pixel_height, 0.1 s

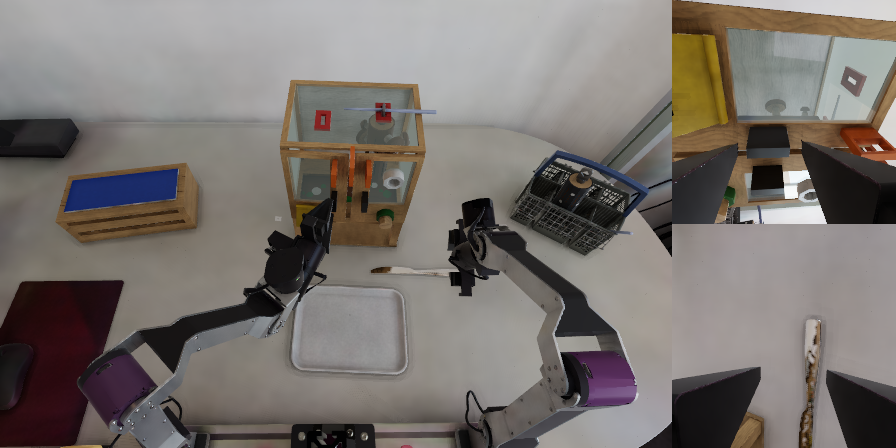R 282 774 372, -1 94 33, -2 33 -94, 55. L -9 611 406, 39 -1 92, -1 -100 -1, 56. Camera 848, 1 85 52, 100 -1 0

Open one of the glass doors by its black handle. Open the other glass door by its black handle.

R445258091514496502501 L331205237499500501500
